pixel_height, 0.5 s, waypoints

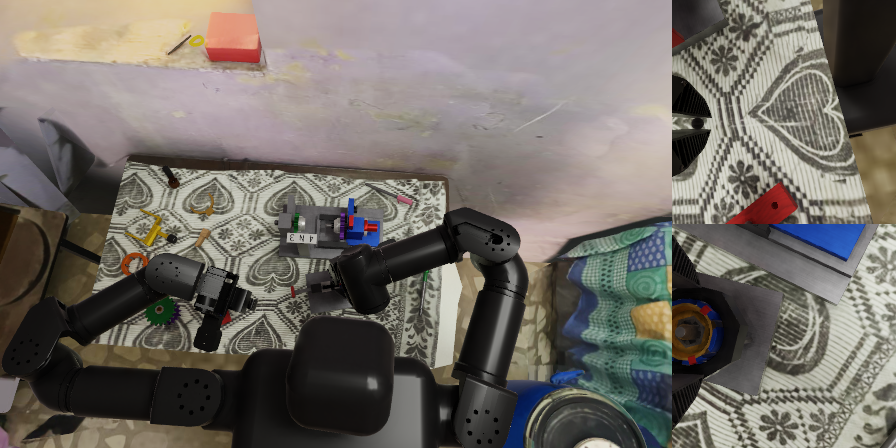R 47 1155 216, 0 100 0, 41 0 -91, 67. L -215 1131 156, 17 99 2, -94 15 29, 9. Camera 1243, 1 95 32, 100 -1 0

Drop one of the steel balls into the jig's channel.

R349283088500500500499 L306289124507505472495
